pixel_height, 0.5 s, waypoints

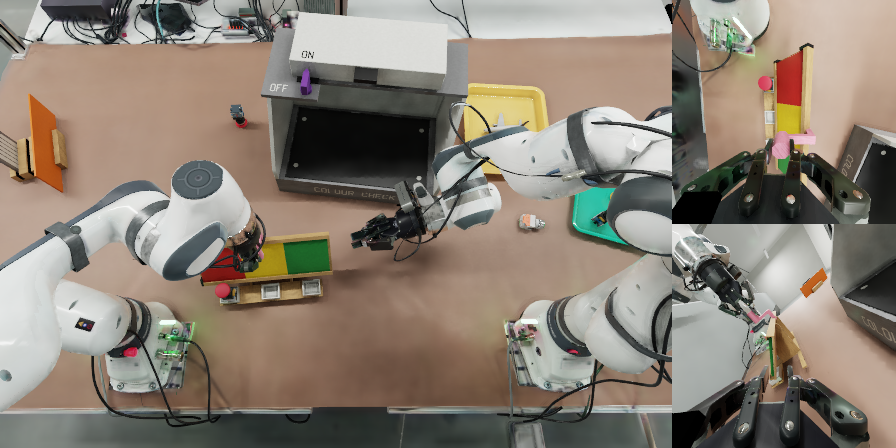R 42 914 293, -94 27 -23, -1 62 79, 30. L -191 816 235, 1 100 -3, -9 3 100, 26. Camera 1042, -1 94 35, 100 1 0

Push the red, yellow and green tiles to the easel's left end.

R358240132501500500499 L236222326504502501474
